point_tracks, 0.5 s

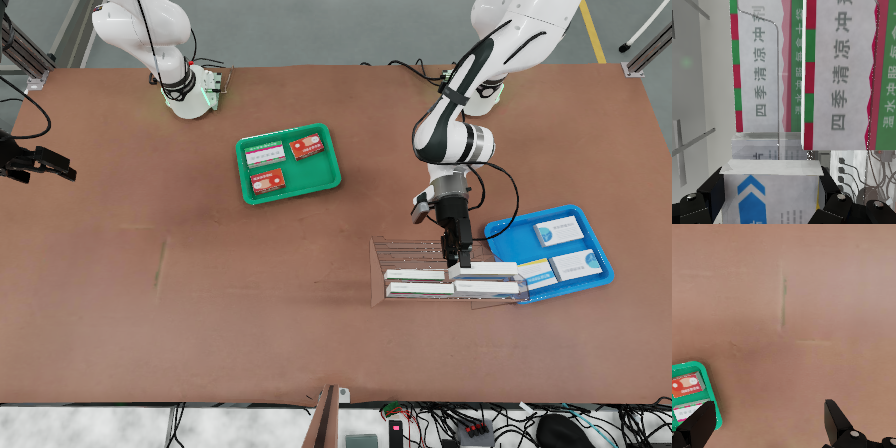R -573 -93 678, 2 25 97, -100 4 1, 89. L 278 104 760, 0 94 -34, 1 34 94, 73. Camera 1052, -1 -34 -94
0: (-7.9, 150.1, 0.562)
1: (79.0, 176.7, 0.677)
2: (25.2, 179.2, 0.678)
10: (452.8, 220.3, 0.801)
11: (452.5, 274.2, 0.803)
12: (466.5, 265.4, 0.716)

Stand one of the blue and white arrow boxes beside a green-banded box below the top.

10: (449.0, 221.7, 0.811)
11: (449.3, 273.2, 0.794)
12: (461.1, 268.5, 0.746)
